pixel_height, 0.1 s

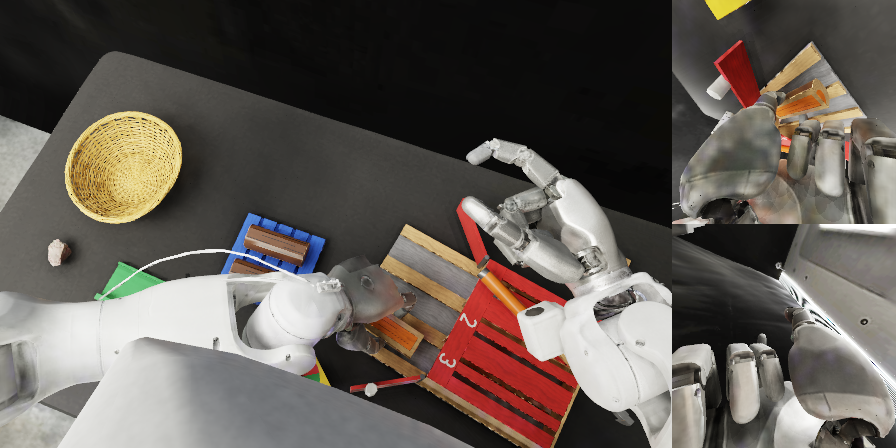R 132 484 225, -95 -17 26, -19 -32 -93, 50, tips -49 -67 197, -47 -128 196, -21 -78 98, -2 -81 93, 17 -87 81. L 72 800 150, 18 97 -16, 56 4 83, 36, tips -47 77 196, -45 123 195, -19 78 100, 0 81 94, 19 84 83. Camera 842, 0 93 36, 100 0 0

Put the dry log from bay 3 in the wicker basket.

R474187358500500500502t500500500i500500500 L387322077500500500482
